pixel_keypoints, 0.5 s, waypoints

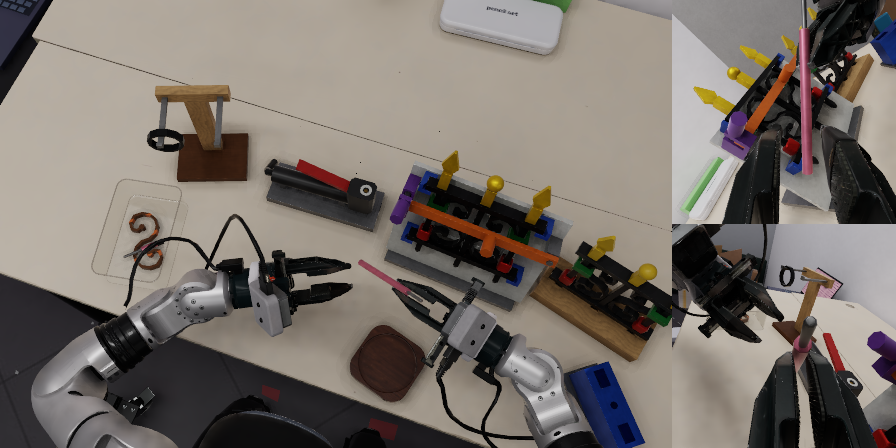R 80 78 759, -83 -52 19, 54 -84 3, 7. L 7 65 781, 99 -11 -2, 11 92 38, 23. Camera 922, 0 -36 -93

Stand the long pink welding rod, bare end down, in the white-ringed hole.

R654679499561606498571586498 L446595501544605497540554496
